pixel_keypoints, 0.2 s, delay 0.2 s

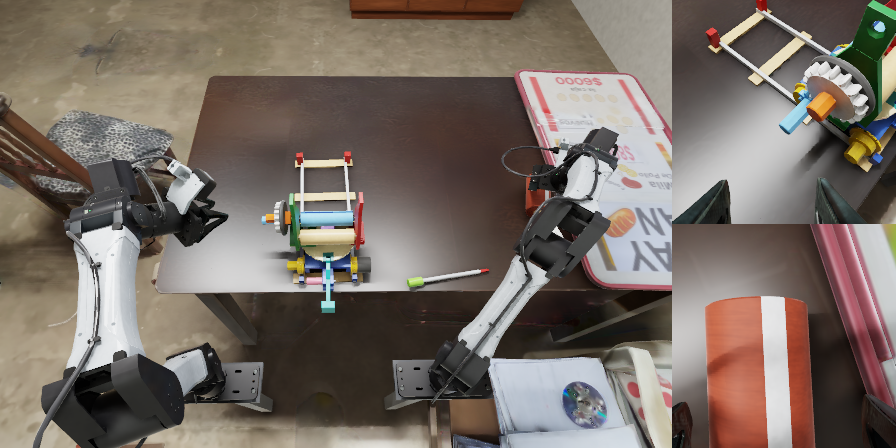R 585 -103 968, 18 9 98, 95 22 -20, 83. L -243 -26 704, 54 -16 83, 71 61 -35, 42. Camera 843, 2 -51 -86

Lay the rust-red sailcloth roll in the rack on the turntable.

R724437528683448523724461526 L323494500390496499370466502
